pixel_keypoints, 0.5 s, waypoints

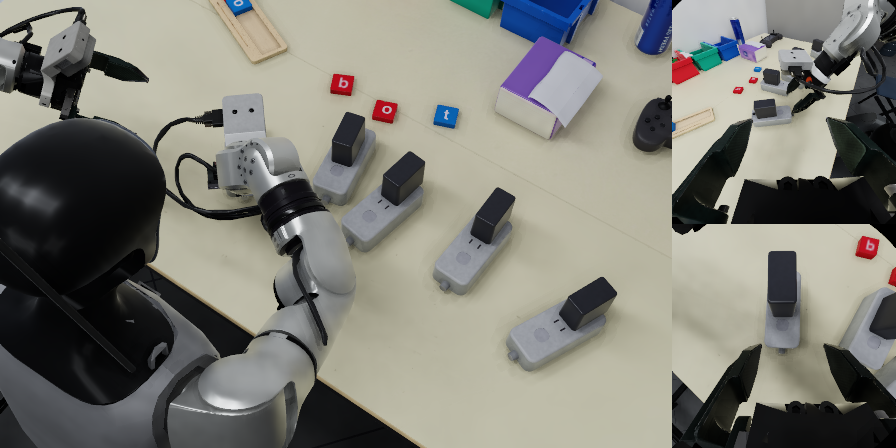R -111 -70 1098, -6 -5 100, 99 -10 6, 71. L -248 -146 1019, 91 25 33, -4 85 -53, 84. Camera 966, 0 -52 -85

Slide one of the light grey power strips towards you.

R400420511374418511439411509
